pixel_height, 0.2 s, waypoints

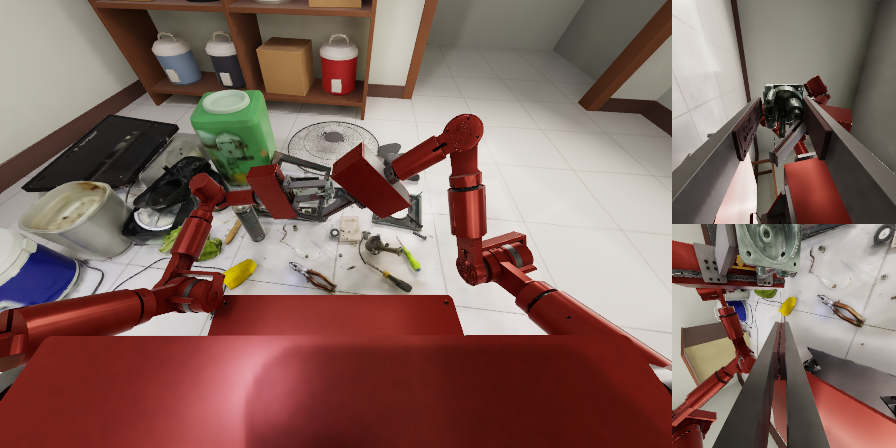R -18 397 324, -72 70 5, 69 72 -4, 0. L -33 396 395, 98 -20 -6, -20 -98 1, 38. Base. Camera 780, 0 81 59, 100 0 0

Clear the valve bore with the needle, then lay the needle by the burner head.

R329215381500499499499 L323190384500500500462 B500500500
